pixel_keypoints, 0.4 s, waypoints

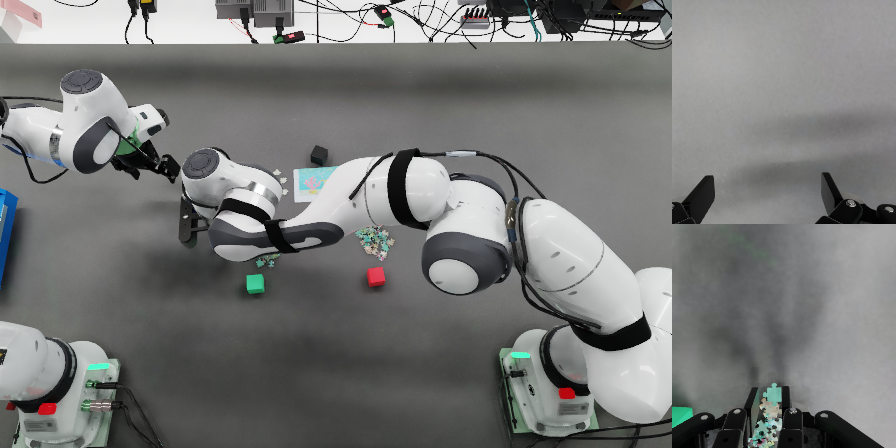R -247 54 1056, -3 46 89, -13 -88 45, 23. L -455 -113 1066, -2 40 92, 99 11 -3, 89. Camera 1024, 2 -40 -92

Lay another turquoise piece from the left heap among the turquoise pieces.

R395504512404550510403522513 L302394500341437500302430500
